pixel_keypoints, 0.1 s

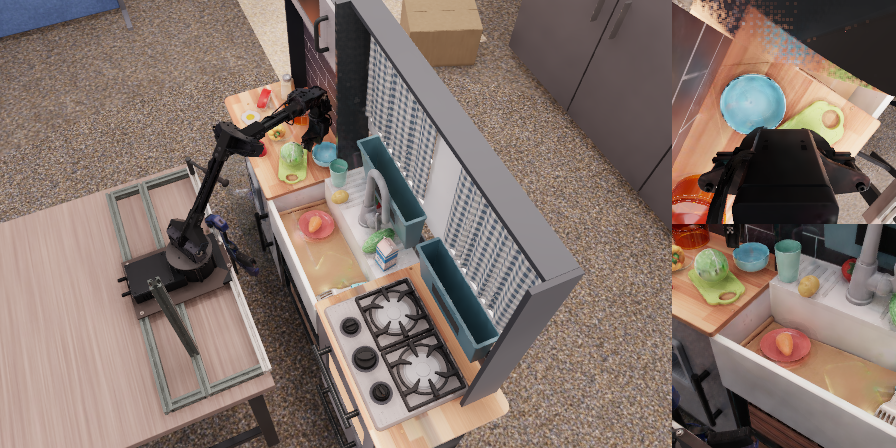R -60 -210 1495, -10 63 77, -58 59 -56, 32. Camera 1214, -1 -55 -84

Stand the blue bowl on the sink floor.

R481334499486380499475393504
